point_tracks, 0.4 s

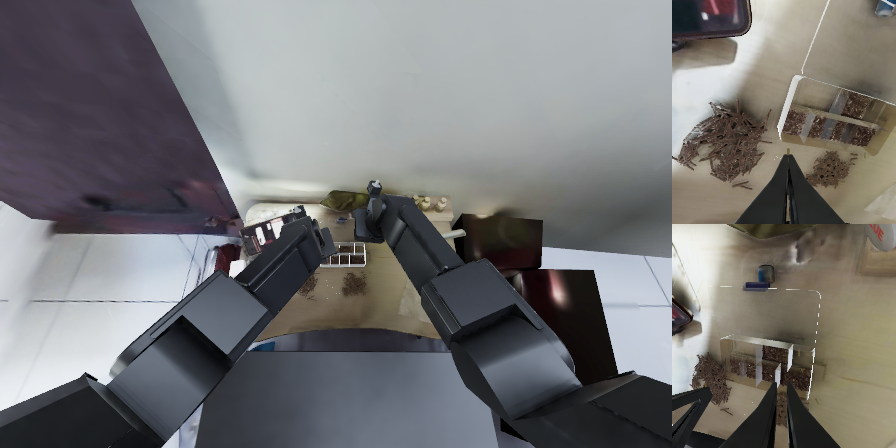R 63 32 742, -31 35 88, 95 10 30, 7. L -41 86 736, 17 39 91, 94 -35 -2, 0. Base. Camera 744, 0 -49 -87
0: (383.3, 219.1, 0.636)
1: (356.2, 236.2, 0.738)
2: (366.4, 237.2, 0.746)
10: (307.2, 242.6, 0.628)
11: (323.4, 257.3, 0.736)
12: (315.7, 260.1, 0.737)
base: (0.000, 0.000, 0.000)

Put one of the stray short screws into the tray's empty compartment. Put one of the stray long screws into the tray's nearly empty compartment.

0: (383.7, 221.2, 0.638)
1: (356.7, 238.4, 0.739)
2: (367.0, 239.3, 0.747)
10: (312.1, 232.5, 0.644)
11: (332.3, 248.0, 0.748)
12: (324.7, 249.1, 0.753)
